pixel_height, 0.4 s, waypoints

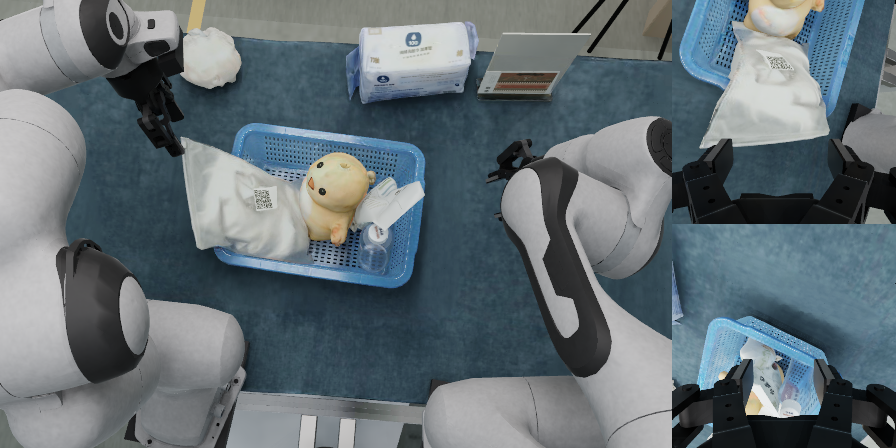R 250 1007 345, -34 93 15, 23 24 -94, 45. L -245 1009 450, 29 90 -33, 15 -38 -91, 70. Camera 1288, 0 96 29, 100 0 0

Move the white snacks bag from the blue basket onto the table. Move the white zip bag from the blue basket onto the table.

R457197253532452535499 L161138225452457478501
